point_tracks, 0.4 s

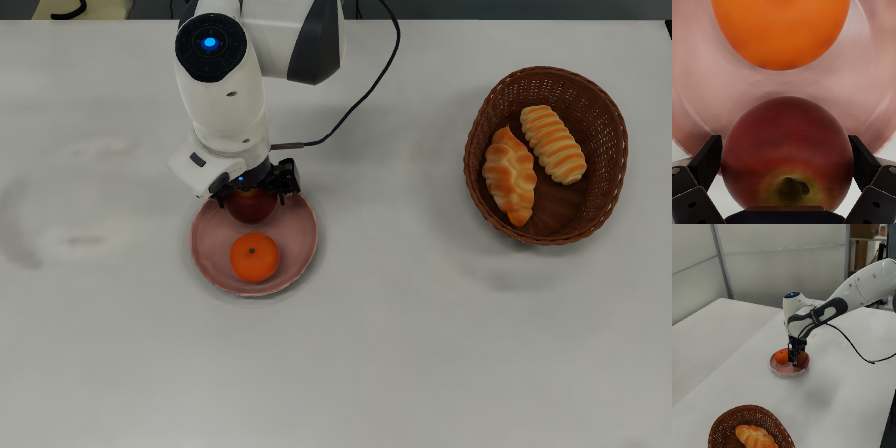R -131 -35 797, -3 40 91, -100 5 -6, 89. Camera 751, 3 -42 -91
0: (242.4, 162.7, 0.687)
1: (287.6, 200.2, 0.800)
2: (218.1, 203.7, 0.794)

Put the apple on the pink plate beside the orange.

0: (242.3, 167.2, 0.689)
1: (288.0, 204.7, 0.801)
2: (218.7, 208.9, 0.795)
